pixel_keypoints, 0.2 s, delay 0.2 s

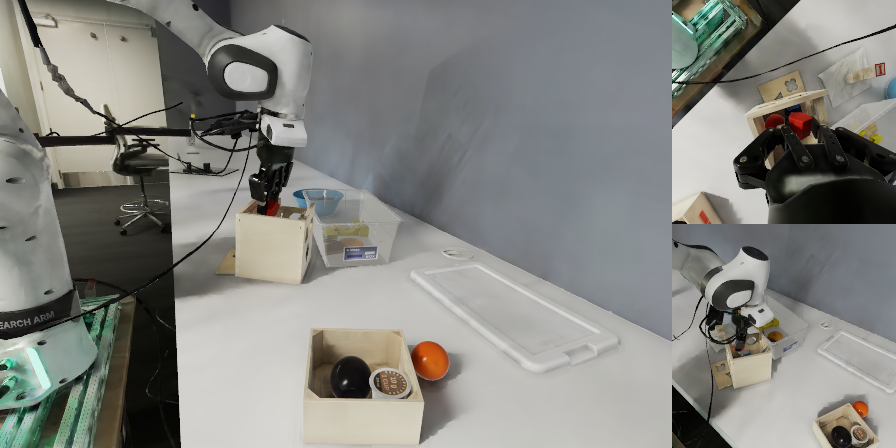R -149 -40 786, -21 84 51, 37 -41 83, 39. Camera 366, 3 -95 -32

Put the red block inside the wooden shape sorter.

R436424523427500543432494501
